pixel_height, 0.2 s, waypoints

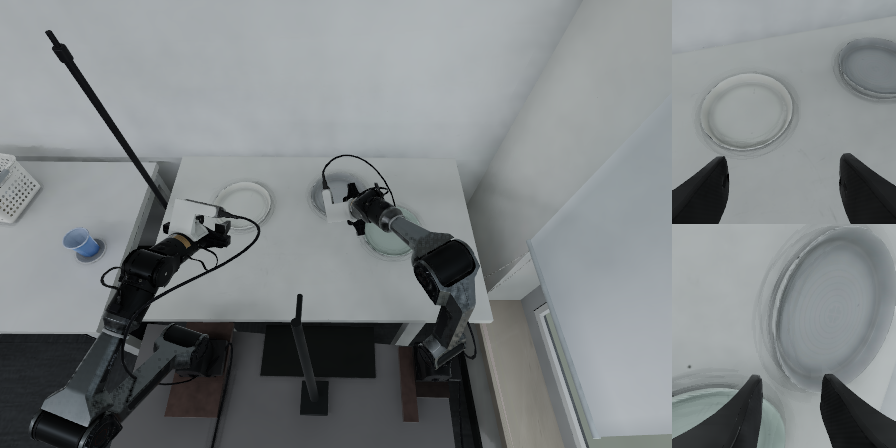R 55 853 577, -14 85 51, -20 -52 83, 31. L -276 691 430, 18 60 78, 97 0 -23, 59. Camera 964, 1 85 53, 100 -1 0

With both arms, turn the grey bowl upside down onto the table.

R351210115502497498499 L214222278502500499499
